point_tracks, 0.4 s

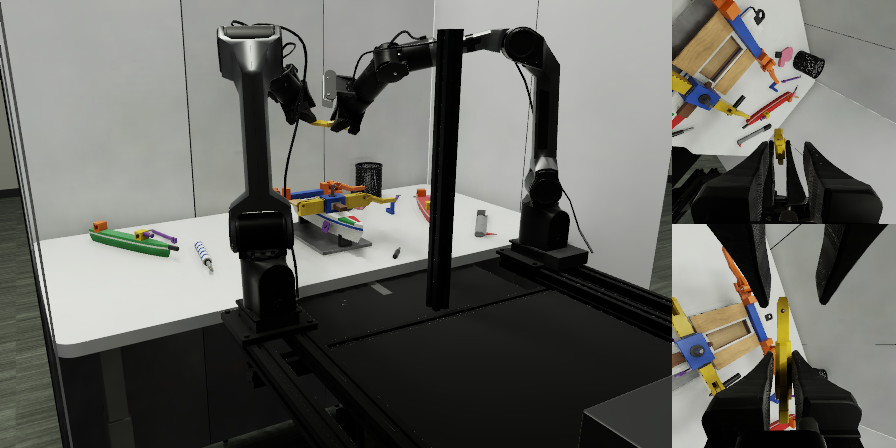R 0 -230 1346, -48 43 76, -4 -88 47, 14. L -60 -250 1318, 50 38 78, -4 -89 46, 29. Camera 453, -1 -96 -29
0: (363.4, 91.5, 1.254)
1: (336.5, 129.2, 1.338)
2: (335.9, 117.4, 1.354)
10: (278.2, 81.4, 1.225)
11: (309.0, 103.2, 1.329)
12: (309.4, 120.8, 1.307)

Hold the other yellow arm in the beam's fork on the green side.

0: (363.4, 91.5, 1.254)
1: (336.4, 126.8, 1.341)
2: (336.0, 119.8, 1.351)
10: (283.9, 89.8, 1.242)
11: (314.1, 111.3, 1.346)
12: (314.6, 128.9, 1.322)
